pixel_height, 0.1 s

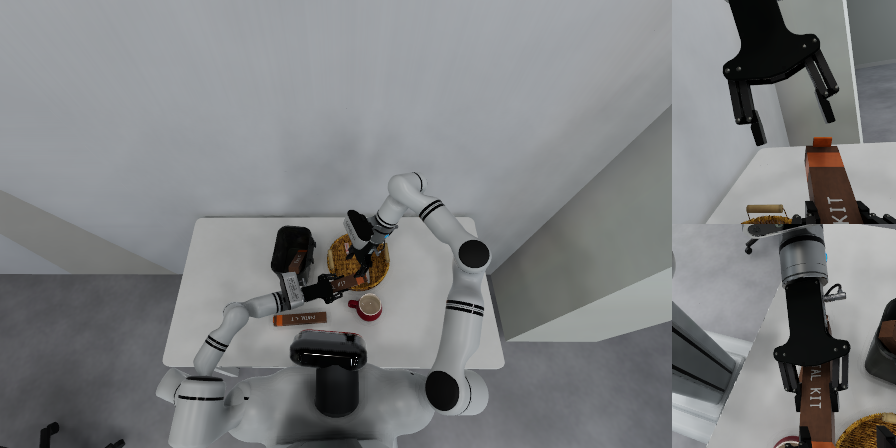R 34 933 382, -38 90 -23, -35 9 93, 57. L -5 1007 349, 85 37 38, 31 24 -92, 34. Camera 1269, -2 87 49, 100 2 0

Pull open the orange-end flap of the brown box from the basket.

R356264331502498505501 L339282264490496495489
